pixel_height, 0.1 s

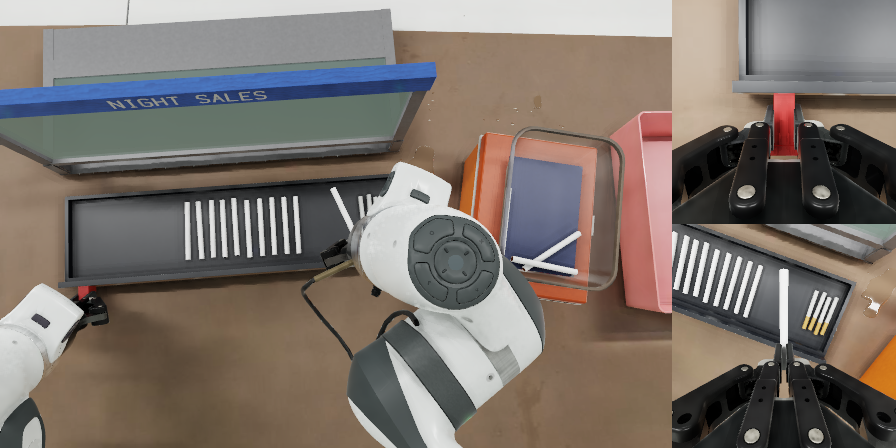R 45 708 86, -14 97 17, 91 6 41, 7. L -383 833 3, -3 94 34, 100 0 9, 18. Camera 877, 2 99 15, 100 -2 0

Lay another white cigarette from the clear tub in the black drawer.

R332230138503512497493 L085301044500500500482
